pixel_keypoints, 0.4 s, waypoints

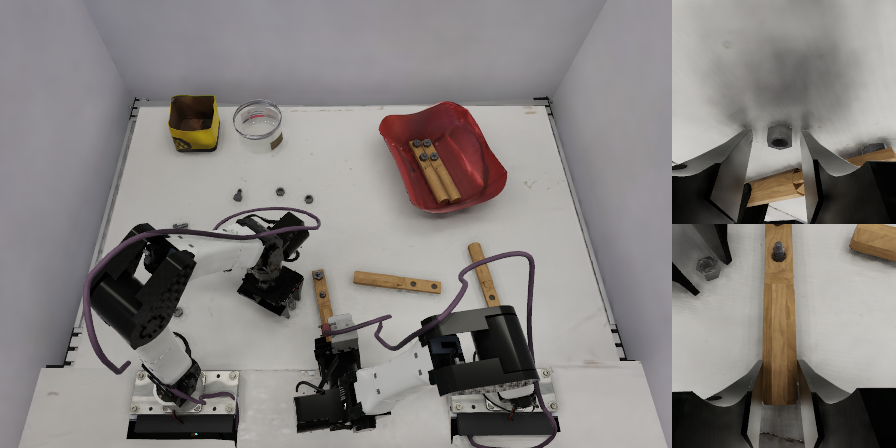R -6 245 960, -19 -56 81, 98 -18 11, 27. L -102 171 1008, -1 50 87, 48 -76 45, 42. Camera 978, 0 -49 -87

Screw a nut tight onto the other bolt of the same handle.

R509755500492682501501678498 L448587500459604499446636501
